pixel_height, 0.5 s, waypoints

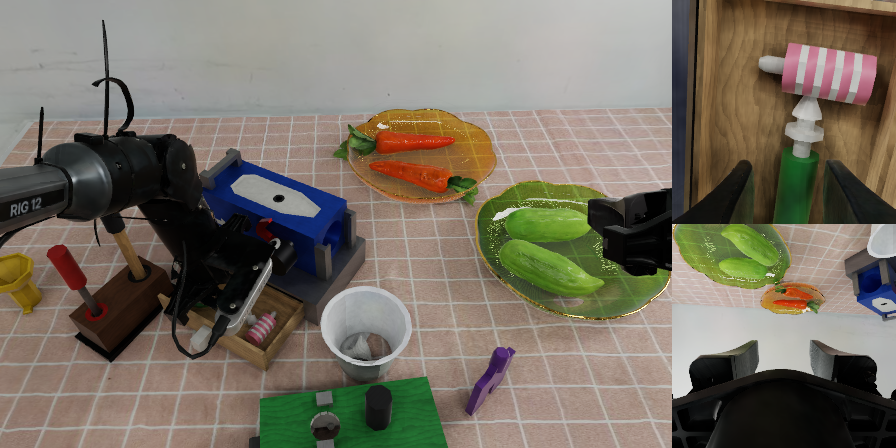R 222 259 266, -14 53 84, -99 0 -16, 51. L -142 488 353, 13 99 6, -40 11 -91, 29. Camera 529, -2 71 70, 100 3 0

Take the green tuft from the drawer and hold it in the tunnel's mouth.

R636208270500500500501 L236310025499500500499
